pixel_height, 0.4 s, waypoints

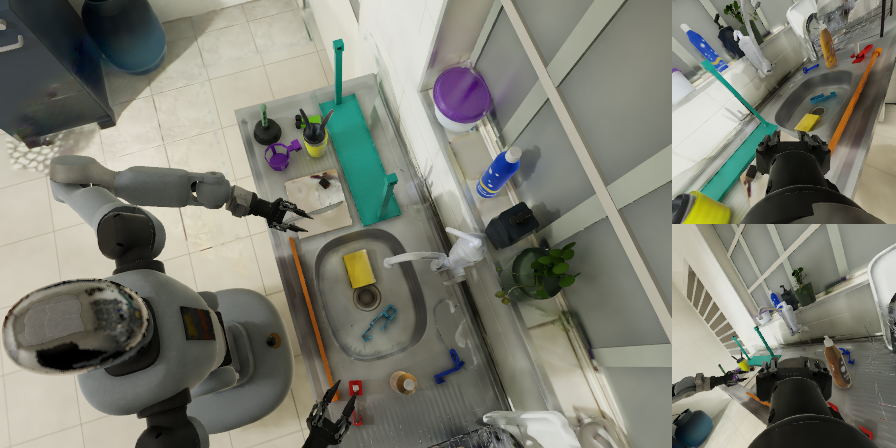R 21 1185 -56, 50 20 84, 72 44 -54, 51. L -89 1352 405, 87 45 -20, -43 51 -75, 41. Camera 1444, 0 96 29, 100 0 0

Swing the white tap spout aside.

R370366354504491505499 L302221092542544510498
